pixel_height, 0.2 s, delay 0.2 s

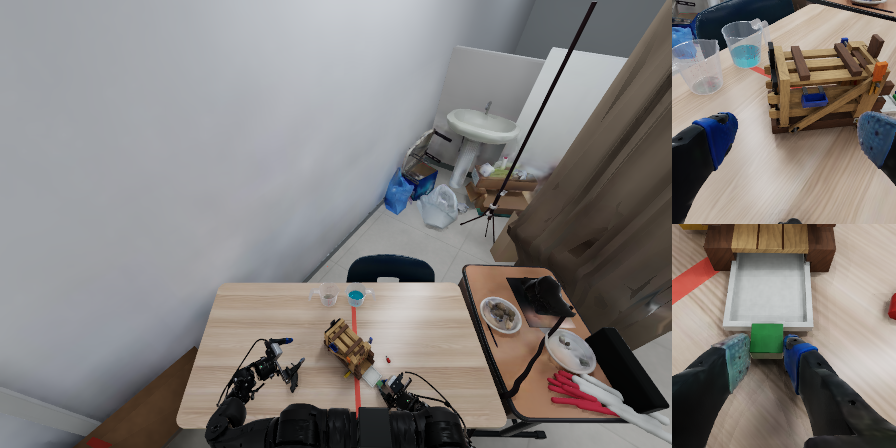R 179 1205 329, -60 52 61, 71 0 70, 20. L -133 1035 395, 80 21 57, 58 0 -81, 76. Camera 1221, 0 71 71, 100 -1 0

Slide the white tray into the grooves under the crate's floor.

R378381016500500500480 L297350186500500500501
